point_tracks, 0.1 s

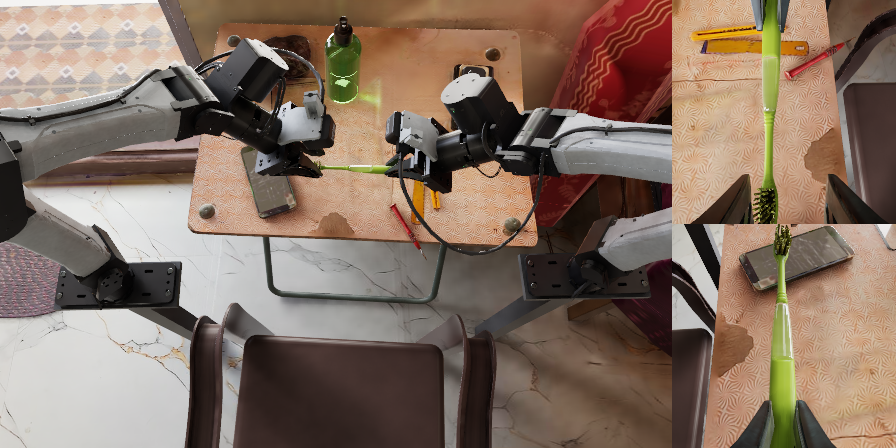R 93 -89 845, -75 17 64, 9 -93 36, 12. L -33 -99 826, 69 33 65, -8 92 -39, 37. Camera 886, -2 -34 -94
0: (461.1, 149.5, 0.769)
1: (393.2, 177.7, 0.840)
2: (394.3, 159.7, 0.851)
10: (255.5, 127.0, 0.748)
11: (313.6, 177.2, 0.815)
12: (317.1, 145.9, 0.837)

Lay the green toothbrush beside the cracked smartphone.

0: (461.3, 149.3, 0.766)
1: (392.7, 175.3, 0.837)
2: (393.7, 160.4, 0.846)
10: (259.1, 124.5, 0.748)
11: (318.8, 172.2, 0.815)
12: (321.8, 140.8, 0.834)
